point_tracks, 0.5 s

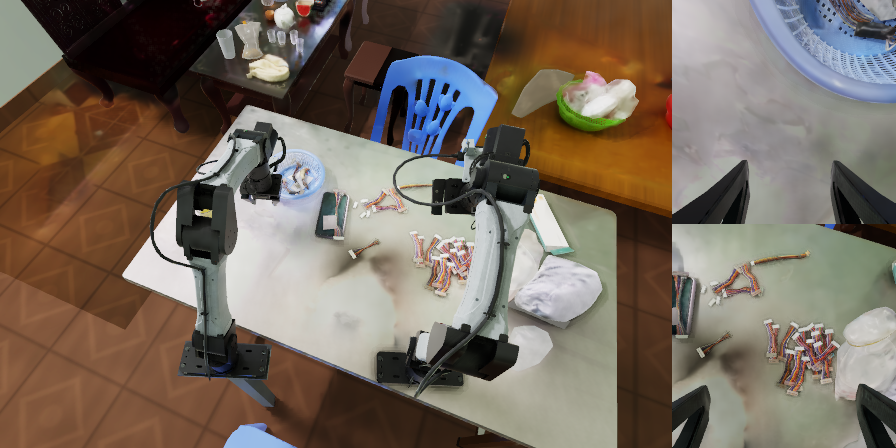R 256 -46 786, 3 4 100, 100 5 -3, 97. L -197 -64 1062, -5 47 88, 100 8 1, 54. Camera 956, 1 -52 -85
0: (481.2, 195.2, 0.666)
1: (432.0, 200.4, 0.787)
2: (489.5, 203.1, 0.784)
10: (259.2, 175.8, 0.956)
11: (278.3, 201.9, 1.062)
12: (251.5, 199.8, 1.061)

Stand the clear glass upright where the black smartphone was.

0: (481.2, 195.2, 0.666)
1: (431.7, 200.5, 0.787)
2: (489.6, 203.1, 0.784)
10: (226.5, 170.6, 0.929)
11: (253.9, 196.4, 1.036)
12: (222.3, 193.4, 1.040)
